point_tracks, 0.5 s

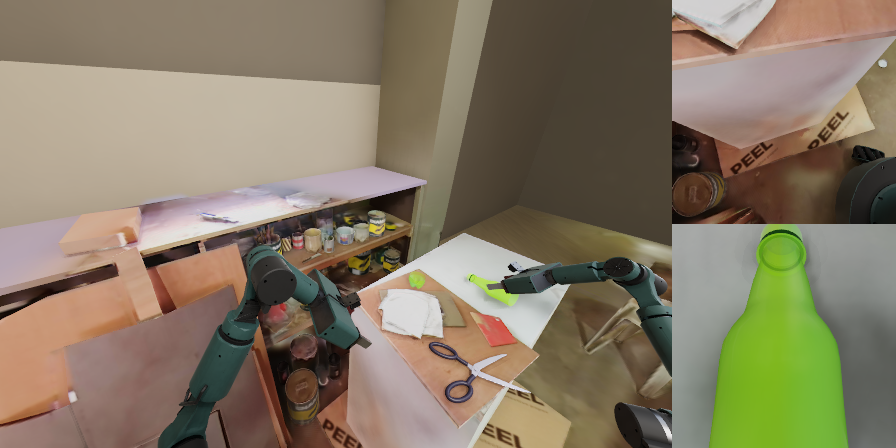R 539 192 749, -30 34 89, 90 -20 38, 82. L 47 230 521, 60 61 52, 32 42 -85, 85. Base. Camera 555, -1 -89 -45
0: (540.8, 277.9, 0.642)
1: (490.4, 287.2, 0.729)
2: (509.9, 278.0, 0.768)
10: (323.5, 302.7, 0.458)
11: (366.3, 345.2, 0.476)
12: (348.1, 308.2, 0.565)
base: (0.000, 0.000, 0.000)

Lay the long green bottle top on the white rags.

0: (537.5, 283.7, 0.652)
1: (488.4, 292.1, 0.740)
2: (507.4, 283.0, 0.778)
10: (323.5, 302.7, 0.458)
11: (366.5, 345.4, 0.476)
12: (348.0, 308.0, 0.566)
